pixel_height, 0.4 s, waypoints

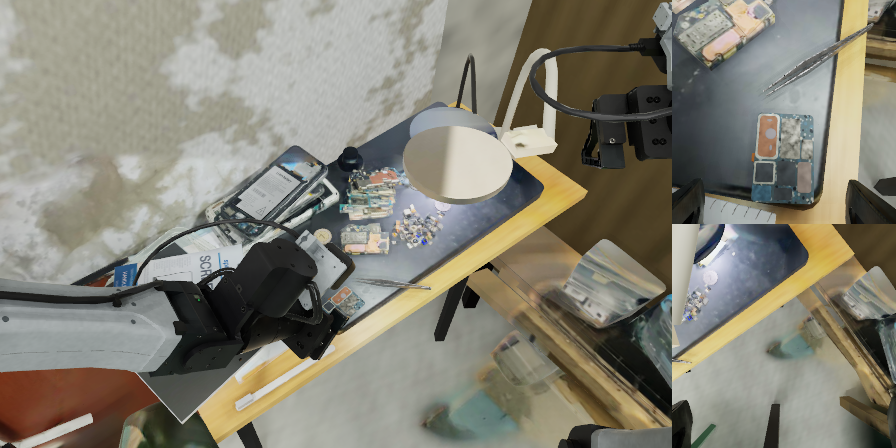R 313 354 378, 0 88 48, 100 -1 2, 98. L -18 594 337, 48 69 54, 72 5 -69, 70. Camera 658, 0 78 62, 100 0 0

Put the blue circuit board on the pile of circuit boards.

L339309022500500500499
